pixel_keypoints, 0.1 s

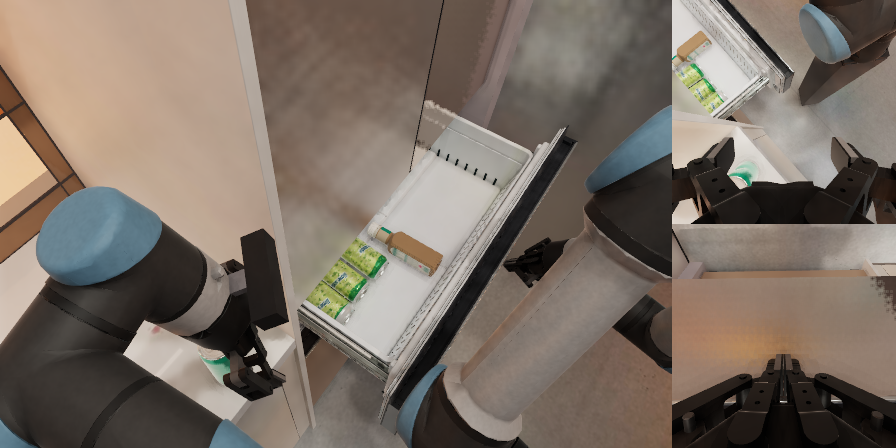R 387 90 1089, -46 16 87, -59 68 -44, 1. L -78 142 593, 34 47 81, 21 80 -56, 84. Camera 1152, 0 -54 -84

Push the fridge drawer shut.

R710544508667549506664556508 L381627500441745498429616502
